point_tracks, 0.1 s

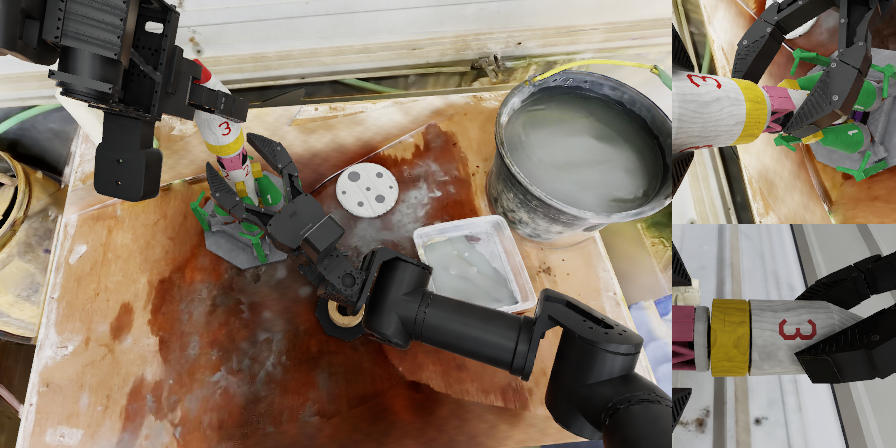R -157 -105 651, -68 -73 7, 71 -63 31, 70. L -157 -151 567, 14 -10 99, -97 -23 11, 55. Camera 761, 0 -44 -90
0: (284.3, 212.2, 0.643)
1: (205.5, 171.0, 0.637)
2: (253.3, 135.6, 0.664)
10: (166.0, 88.0, 0.449)
11: (187.3, 101.0, 0.571)
12: (241.5, 112.9, 0.563)

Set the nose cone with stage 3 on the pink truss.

0: (284.5, 211.8, 0.644)
1: (216.8, 162.8, 0.644)
2: (243.2, 143.1, 0.660)
10: (167.1, 88.1, 0.448)
11: (203.2, 104.2, 0.568)
12: (227.6, 109.5, 0.564)
